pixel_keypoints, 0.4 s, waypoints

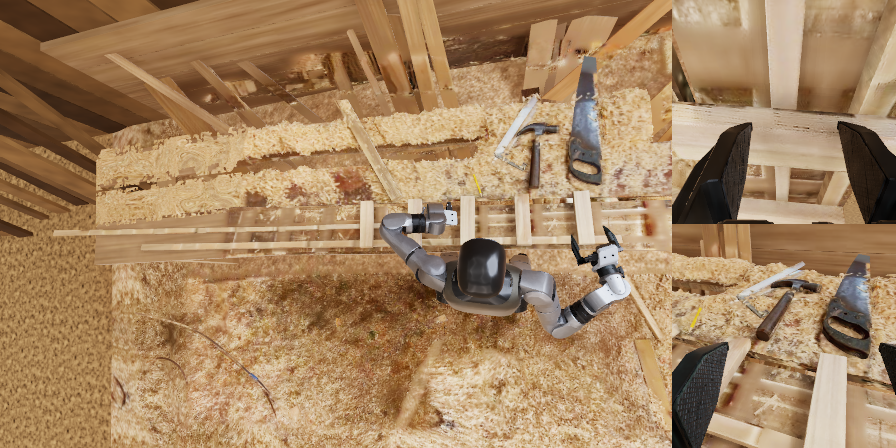R 722 28 1331, -18 -87 45, 93 -30 -20, 82. L 318 -1 1625, 4 20 98, -1 98 -20, 48. Camera 1690, -30 -11 -95

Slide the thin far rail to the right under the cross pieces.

L596487499591509501590484499
